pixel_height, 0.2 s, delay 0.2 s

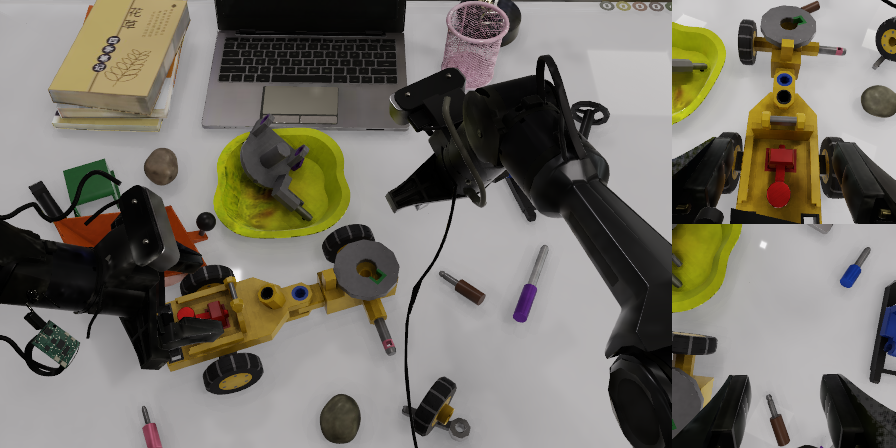R 119 598 457, -10 92 38, 89 -9 45, 44. L -139 609 328, 67 70 24, 34 0 -94, 64. Camera 726, 0 83 56, 100 0 0

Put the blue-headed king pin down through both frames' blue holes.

R458159104521536500499 L198296117500500500499
